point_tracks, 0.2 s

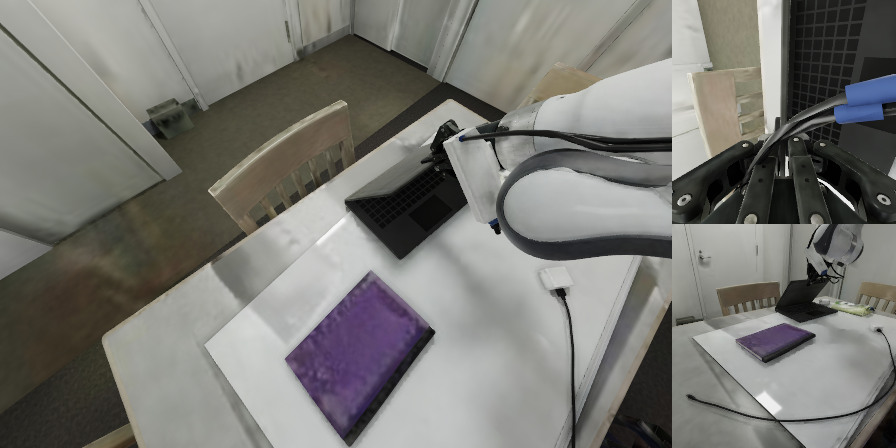R 198 -132 490, -36 -9 93, 51 82 27, 7. Camera 544, 0 -45 -89
0: (482.5, 150.0, 0.378)
1: (426.5, 156.3, 0.486)
2: (431.5, 167.4, 0.494)

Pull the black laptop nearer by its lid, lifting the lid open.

0: (487.9, 142.3, 0.371)
1: (430.4, 151.0, 0.480)
2: (434.1, 159.6, 0.486)
